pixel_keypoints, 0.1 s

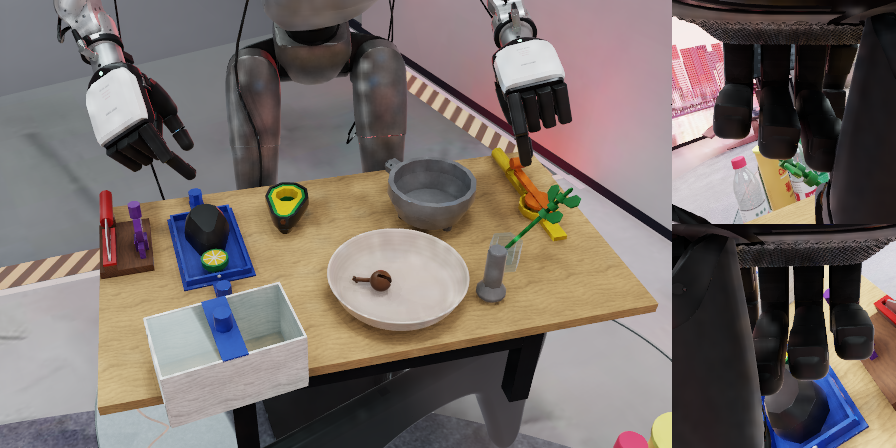R -219 -99 1085, 67 49 56, 15 65 -75, 62, tips 6 75 203, -10 189 198, -14 78 131, -32 79 122, -51 87 115. L 277 -99 1056, -16 93 34, 23 -30 93, 28, tips -57 -97 195, -70 -170 185, -50 -79 119, -66 -78 108, -83 -83 96. Camera 874, 0 -79 -62

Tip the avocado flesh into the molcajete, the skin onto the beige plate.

R297343489357378502369430497t500501500 L713275500691392503691404497t500500500i500500500
